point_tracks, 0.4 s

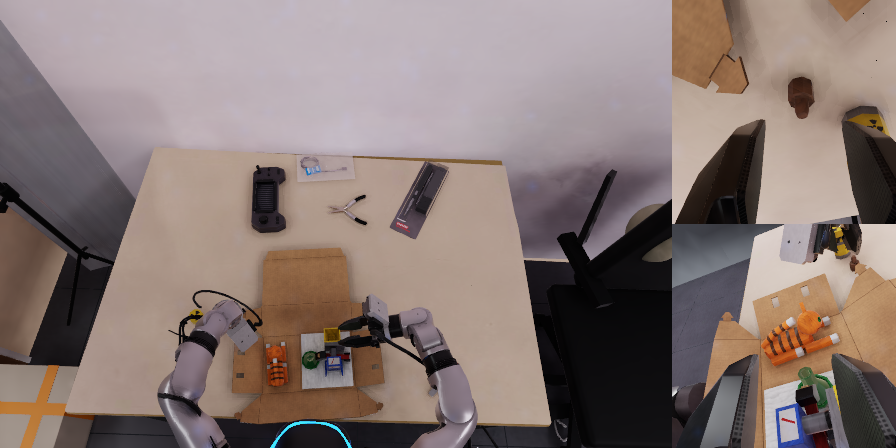R 16 246 929, -96 20 17, 0 -63 78, 35. L -276 237 1054, -25 25 94, -73 58 -35, 38. Camera 1098, 2 -48 -87
0: (396.6, 325.8, 0.909)
1: (343.3, 345.3, 0.907)
2: (343.0, 324.5, 0.950)
10: (227.0, 316.2, 0.942)
11: (216.9, 325.9, 1.044)
12: (236.0, 310.5, 1.064)

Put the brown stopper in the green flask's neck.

0: (396.6, 325.8, 0.909)
1: (343.3, 345.5, 0.907)
2: (343.0, 324.4, 0.951)
10: (226.0, 315.4, 0.960)
11: (217.7, 323.7, 1.063)
12: (233.5, 311.0, 1.080)
